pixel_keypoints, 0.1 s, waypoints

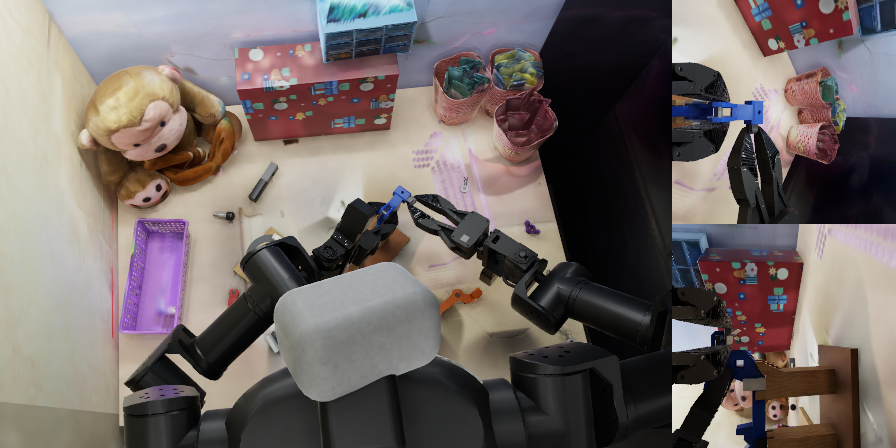R 169 -44 1198, -75 -49 45, -64 71 -29, 20. L 111 -28 1189, 56 -44 70, 76 60 -23, 20. Camera 1266, -2 -35 -93

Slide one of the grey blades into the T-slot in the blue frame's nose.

R625511501585458501572480500 L522519500555485502549476498
